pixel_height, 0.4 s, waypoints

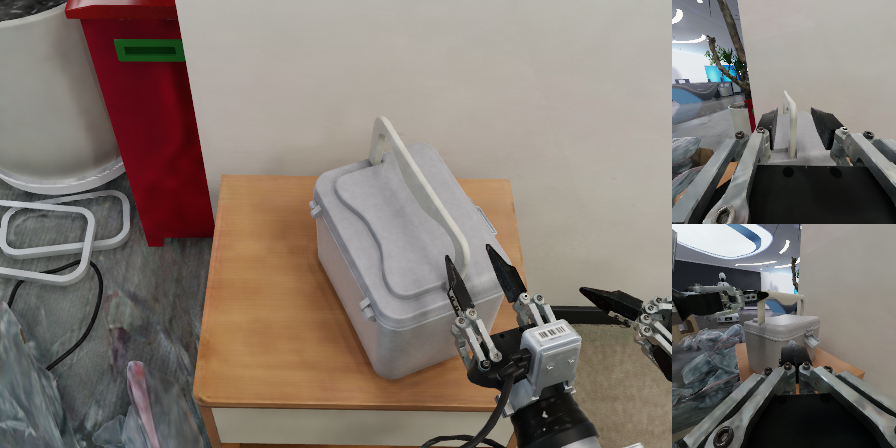R 272 670 420, -87 -3 49, 49 -7 87, 0. L 141 606 414, -33 -14 93, 94 5 34, 42. Camera 1263, 2 80 60, 100 -2 0

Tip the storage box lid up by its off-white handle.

R589292593500500500500 L463246659500496500499
